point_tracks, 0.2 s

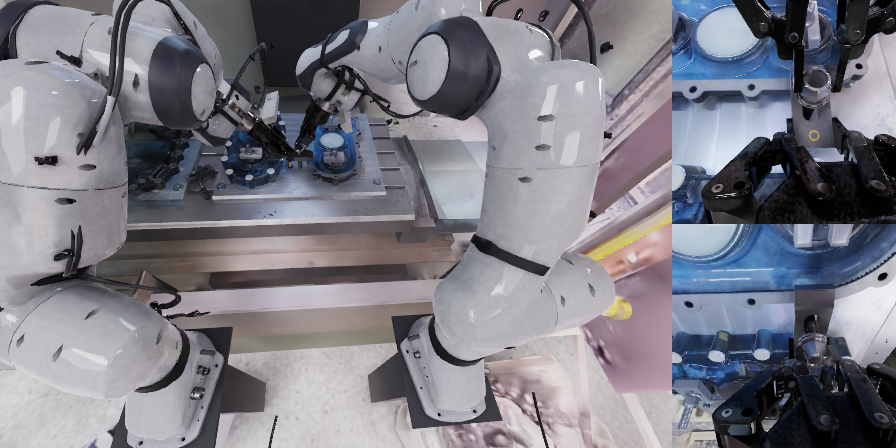R -127 -278 904, -53 53 66, 7 81 -59, 26. L -165 -250 938, 61 42 67, 7 81 -58, 41. Camera 683, 5 -58 -81
0: (316.2, 116.0, 0.825)
1: (299.5, 139.7, 0.918)
2: (299.4, 148.0, 0.891)
10: (263.7, 132.5, 0.857)
11: (290.0, 160.2, 0.920)
12: (290.4, 149.0, 0.955)

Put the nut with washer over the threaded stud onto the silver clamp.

0: (316.1, 117.9, 0.830)
1: (299.4, 143.5, 0.915)
2: (299.4, 147.1, 0.904)
10: (263.7, 133.0, 0.858)
11: (289.9, 157.0, 0.933)
12: (290.1, 153.1, 0.945)
